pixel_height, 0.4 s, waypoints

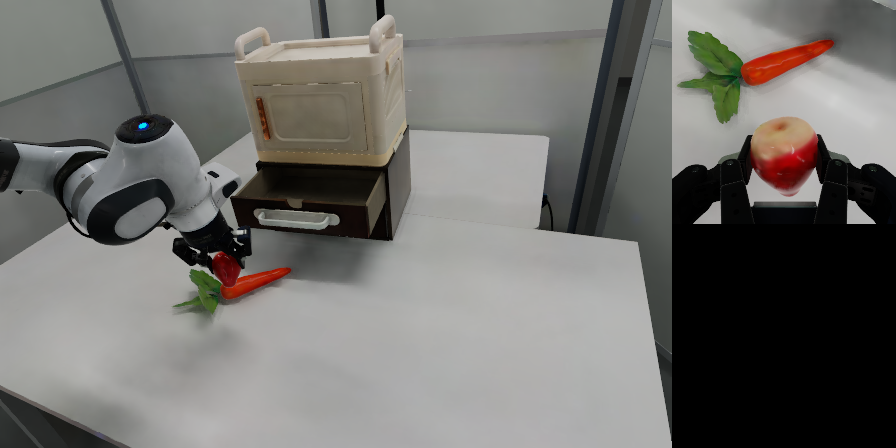R -275 501 659, 0 94 33, 100 -3 7, 54. Camera 667, -7 55 83, 99 13 0

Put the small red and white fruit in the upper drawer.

R280187262505540503460
